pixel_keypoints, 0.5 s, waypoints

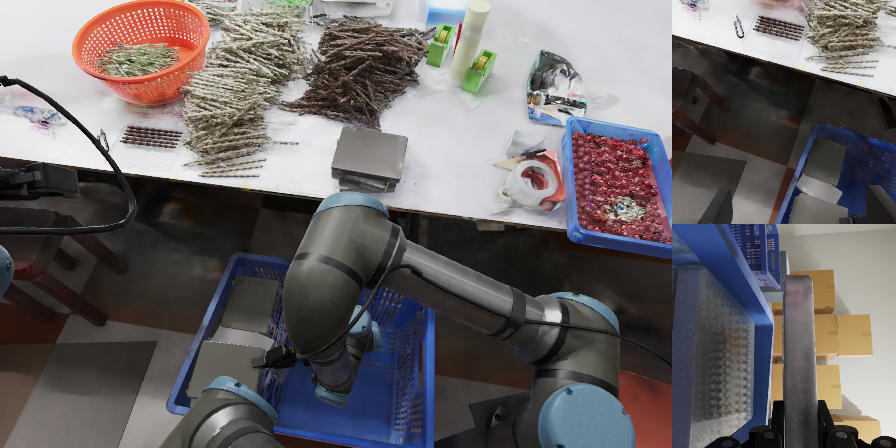R -201 362 1059, -97 24 -5, -9 -53 -84, 22. L -380 -36 517, -11 4 99, 98 -15 11, 88. Camera 844, 0 -52 -85

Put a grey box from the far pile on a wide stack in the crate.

R467697514423716506421713523
